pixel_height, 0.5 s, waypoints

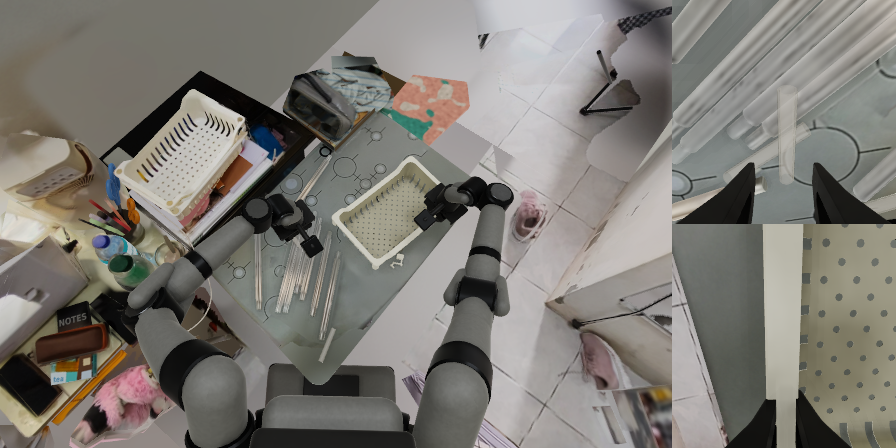R 285 1098 478, -17 98 -6, -65 -7 76, 9. L -95 1077 427, -1 100 2, -81 0 -59, 31. Camera 1154, 1 92 39, 100 -2 0

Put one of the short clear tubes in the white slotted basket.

R434218056500500500496 L296241027500500502501
